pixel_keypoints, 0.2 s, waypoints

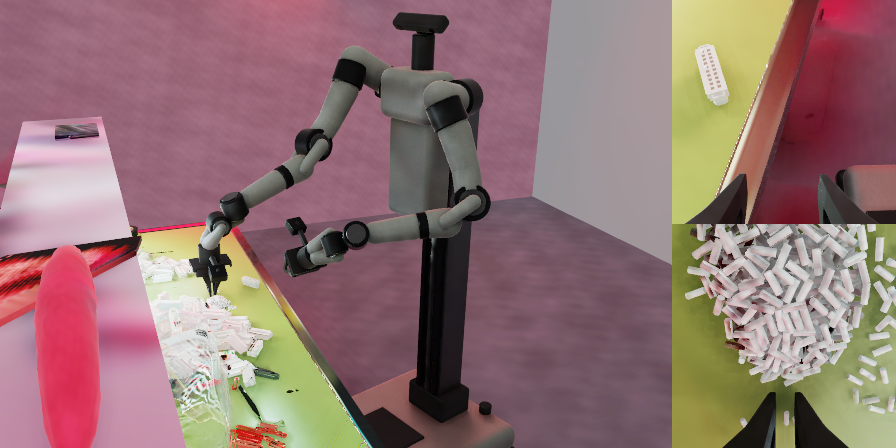R -329 180 1879, 0 94 35, -93 13 -35, 8. L -116 114 1854, -47 31 82, 82 -19 54, 32. Base. Camera 825, 0 -94 -34

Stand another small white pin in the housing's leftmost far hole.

R374541501382601500374603502 L477546500466560501447569499 B500500500
